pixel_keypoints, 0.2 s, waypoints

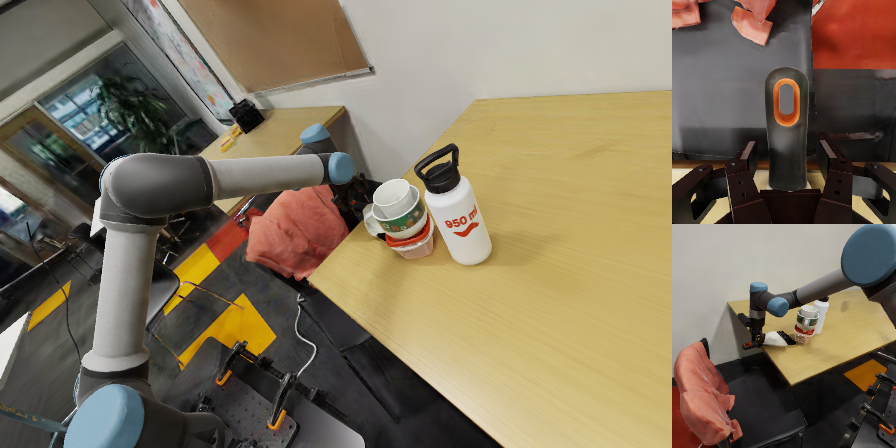R 78 -61 1071, 49 67 56, 66 -70 26, 52. Camera 628, -50 -66 -56

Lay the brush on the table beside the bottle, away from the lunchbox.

R506433500520479504527469495
